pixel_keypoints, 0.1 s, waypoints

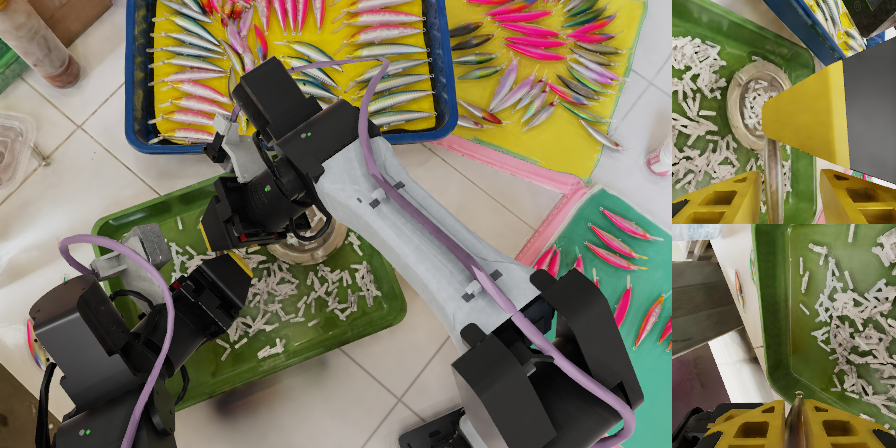R -128 19 649, -67 45 59, 64 -6 77, 9. L -116 51 638, 43 -54 73, 61 -42 -67, 30. Camera 768, 0 -23 -97

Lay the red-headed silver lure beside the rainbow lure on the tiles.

R453447500378527505393523495 L325677515403552518382577511
